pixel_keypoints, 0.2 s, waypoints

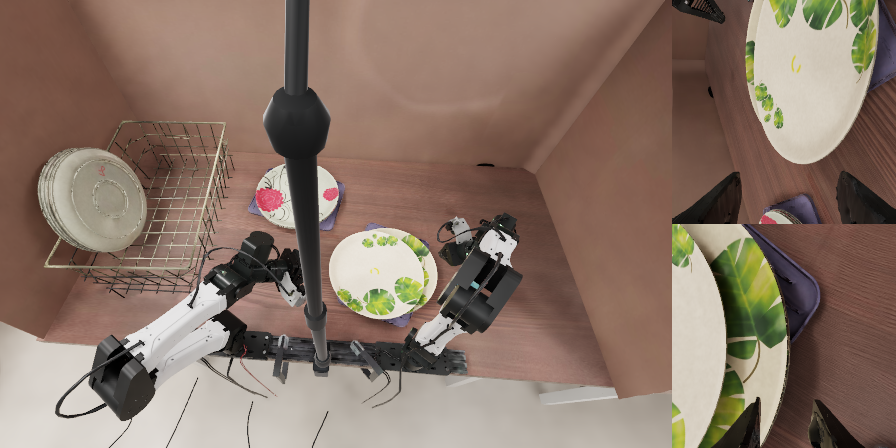R 337 90 981, -31 14 94, 93 -18 34, 21. L -67 124 865, 79 5 61, -44 73 51, 47. Camera 964, 2 -54 -84

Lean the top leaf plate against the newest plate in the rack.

R644533491611536494619532491 L451581551484598532494580538
